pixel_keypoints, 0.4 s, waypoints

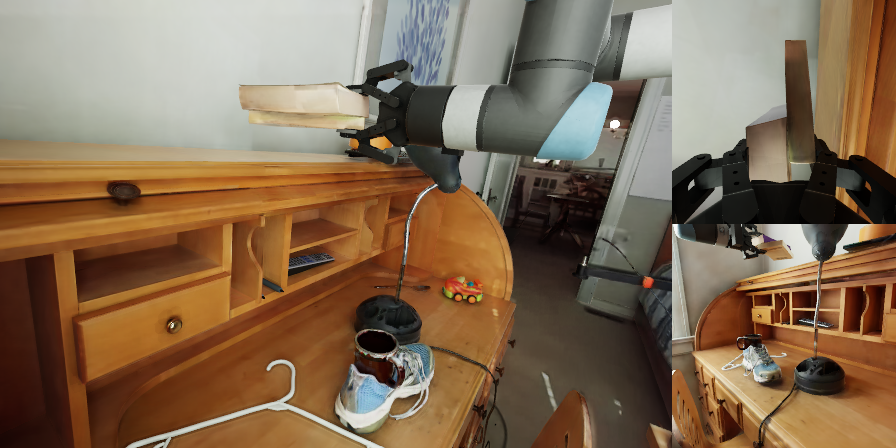R 22 -168 492, -80 -23 55, -11 96 25, 45. Camera 465, 11 -96 -25

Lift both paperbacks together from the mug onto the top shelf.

R537383591475360591473383570
